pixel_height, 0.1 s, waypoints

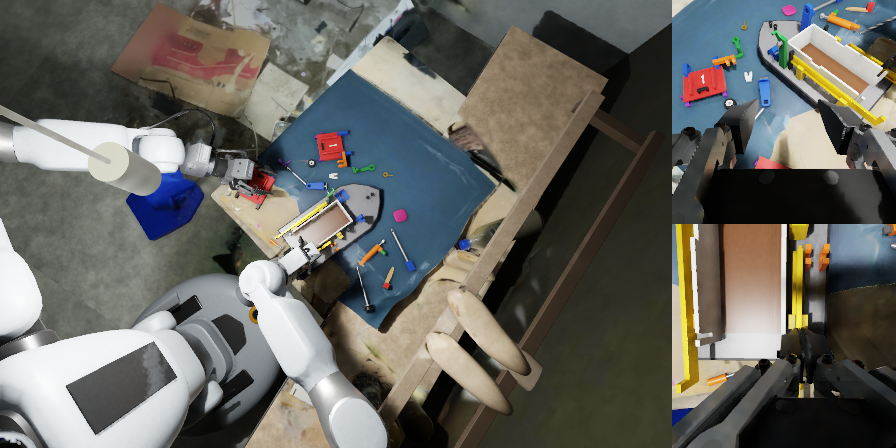R -75 1038 39, 28 94 21, 59 1 -81, 5. L -176 947 242, 76 65 -10, -15 2 -99, 59. Camera 1087, 0 99 13, 100 0 0

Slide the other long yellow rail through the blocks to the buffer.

R312256049501500499495 L272183140500500500501
